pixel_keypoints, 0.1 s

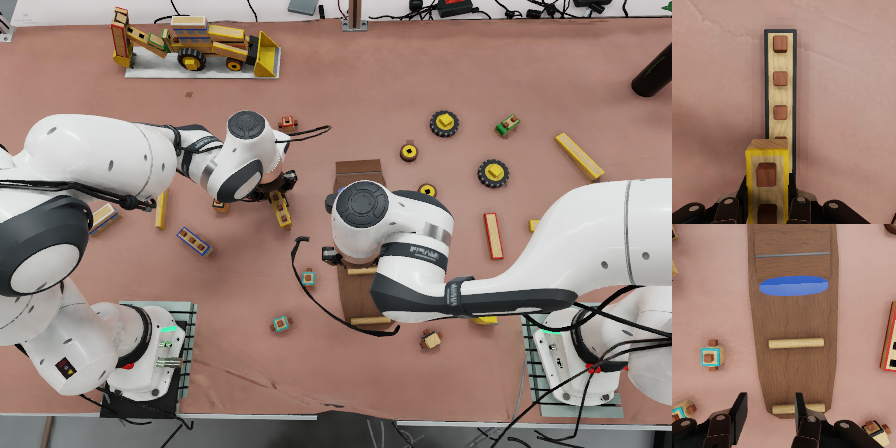R 44 85 869, 3 31 95, 100 0 -3, 43. L -162 -74 1080, 1 31 95, 93 -35 10, 32. Camera 1057, -3 -31 -95

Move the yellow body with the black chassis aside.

R521538500507558500534558500 L436429512446455509440459512
